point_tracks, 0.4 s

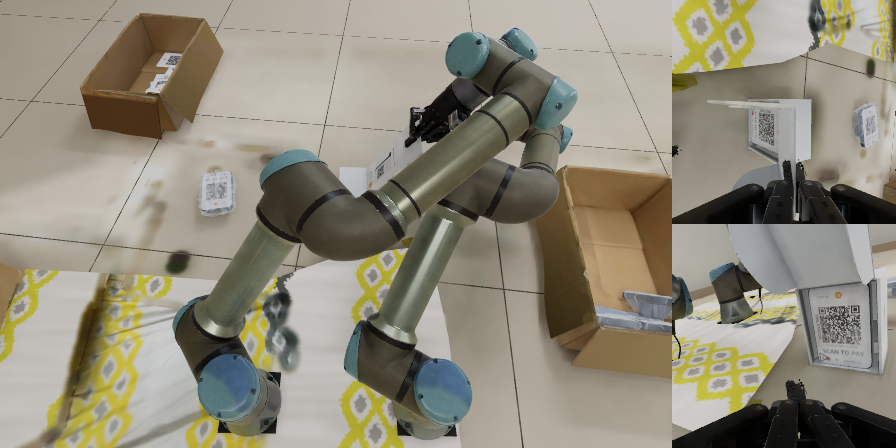R 267 -98 1137, -78 62 -3, -50 -59 63, 0. L 184 -204 935, -54 43 72, -84 -33 -44, 2. Camera 1005, -1 -54 -84
0: (454.8, 167.1, 1.141)
1: (426.4, 193.4, 1.130)
2: (422.1, 189.8, 1.143)
10: (446.0, 111.0, 0.848)
11: (406.3, 140.2, 0.930)
12: (413.1, 144.0, 0.940)

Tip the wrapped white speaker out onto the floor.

0: (454.7, 167.6, 1.145)
1: (426.3, 193.6, 1.134)
2: (422.2, 190.4, 1.149)
10: (447.0, 111.0, 0.847)
11: (407.8, 140.7, 0.930)
12: (413.9, 144.0, 0.939)
